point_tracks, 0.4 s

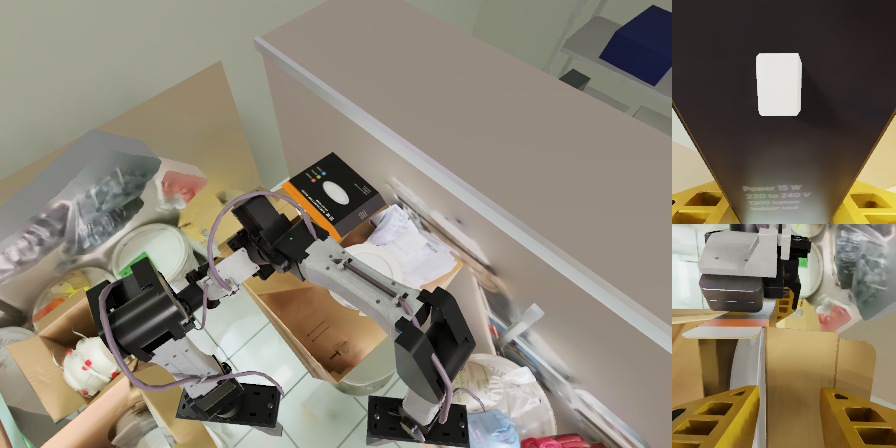R -195 61 769, -60 15 79, -54 -79 -27, 30. L -264 112 914, 57 -51 65, 54 82 18, 36. Camera 890, 3 -53 -84
0: (268.4, 247.9, 0.674)
1: (249.3, 262.7, 0.775)
2: (234.4, 244.0, 0.762)
10: (188.4, 300.7, 0.836)
11: (235.2, 278.4, 0.919)
12: (221.9, 260.3, 0.909)

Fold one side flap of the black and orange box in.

0: (277.6, 250.2, 0.619)
1: (276.2, 268.1, 0.738)
2: (247.8, 232.6, 0.721)
10: (188.4, 300.7, 0.836)
11: (234.0, 276.7, 0.918)
12: (223.2, 261.9, 0.910)
